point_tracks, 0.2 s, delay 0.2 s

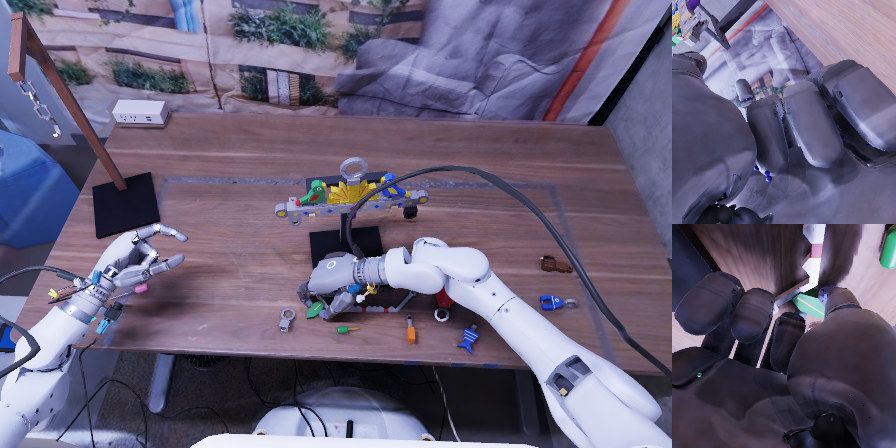R -42 184 937, -19 69 70, 74 57 -36, 21, tips -47 -150 238, -46 -179 238, -19 -135 143, 4 -133 146, 21 -137 140. L -293 48 820, 98 6 19, -8 -74 66, 35, tips -82 144 217, -82 188 217, -35 141 113, -14 141 110, 7 145 107. Camera 881, 0 -58 -81
0: (326.2, 275.7, 0.853)
1: (309.9, 303.1, 0.945)
2: (323.7, 315.2, 0.930)
3: (-0.047, -0.150, 0.238)
4: (-0.046, -0.179, 0.238)
5: (-0.019, -0.135, 0.143)
6: (0.004, -0.133, 0.146)
7: (0.021, -0.137, 0.140)
10: (112.5, 245.7, 0.797)
11: (183.1, 238.1, 0.838)
12: (178.5, 260.6, 0.802)
13: (-0.082, 0.144, 0.217)
14: (-0.082, 0.188, 0.217)
15: (-0.035, 0.141, 0.113)
16: (-0.014, 0.141, 0.110)
17: (0.007, 0.145, 0.107)

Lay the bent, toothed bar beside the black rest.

0: (325.3, 275.3, 0.852)
1: (312.5, 305.8, 0.940)
2: (319.3, 311.7, 0.933)
10: (112.4, 246.2, 0.798)
11: (183.1, 238.0, 0.839)
12: (178.3, 261.6, 0.801)
14: (-0.081, 0.188, 0.217)
16: (-0.014, 0.141, 0.109)
